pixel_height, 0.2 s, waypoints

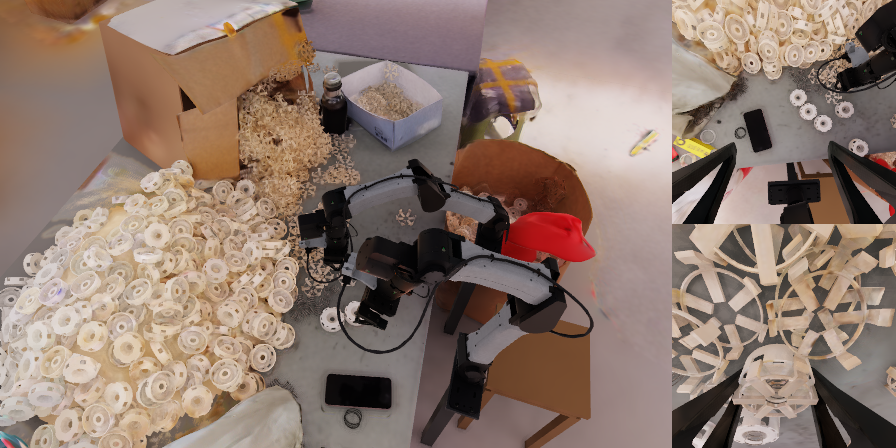R 3 1148 771, 3 100 1, 6 -1 100, 64. L 66 864 477, -41 90 16, 34 -2 94, 98. Camera 1162, 0 79 62, 100 0 0

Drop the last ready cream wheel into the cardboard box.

R337257023499499501485 L367299297
